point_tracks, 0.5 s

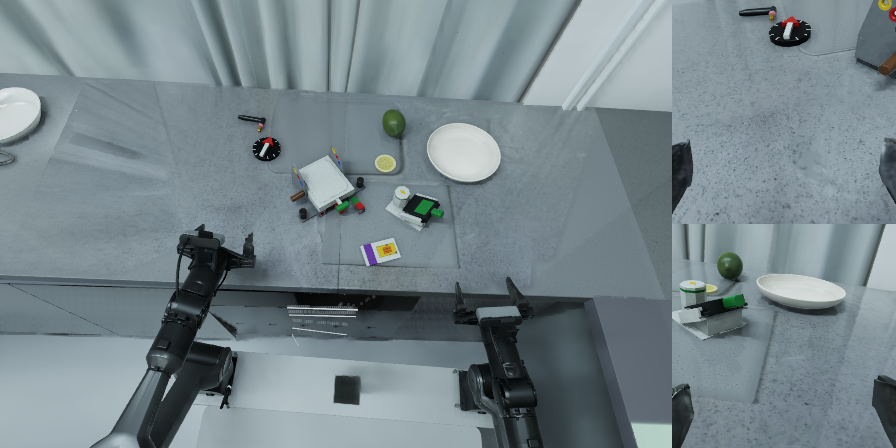R 314 132 840, -4 -80 59, 99 -11 -9, 99. L -237 22 852, 9 -57 82, 99 17 1, 99. Camera 873, 1 -47 -88
0: (499.1, 340.7, 0.769)
1: (454.7, 288.3, 0.846)
2: (512.0, 282.9, 0.835)
10: (206.8, 271.6, 0.754)
11: (253.8, 239.1, 0.852)
12: (199.2, 229.7, 0.851)

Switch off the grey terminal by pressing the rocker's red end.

10: (227.9, 241.8, 0.709)
11: (271.3, 213.1, 0.809)
12: (226.0, 203.4, 0.810)
